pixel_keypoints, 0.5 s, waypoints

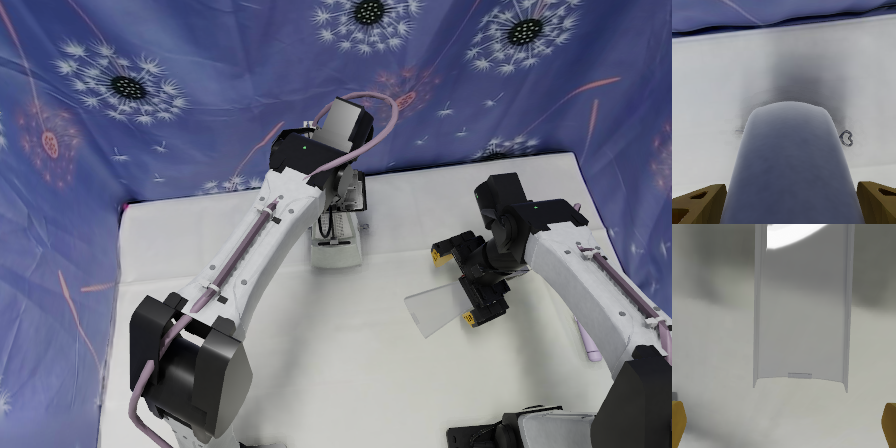R 204 108 738, -25 45 86, 40 85 -33, 89. L -10 -46 725, 3 6 100, 100 -6 -2, 59. Camera 796, -1 -44 -90

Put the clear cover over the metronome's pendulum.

R658549503609552509644639496 L491449516501463516479465511
